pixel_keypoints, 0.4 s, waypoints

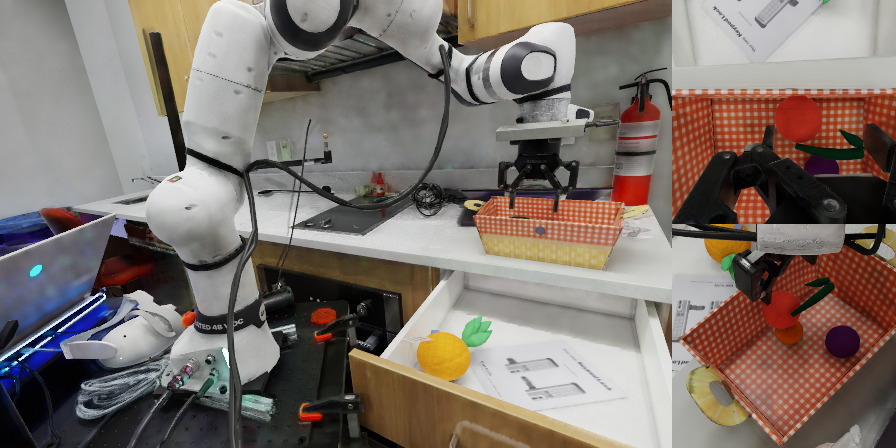R 420 -32 700, 5 97 23, -78 -10 61, 76. Camera 527, -12 -95 -28

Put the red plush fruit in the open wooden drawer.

R706438526726524521678517516
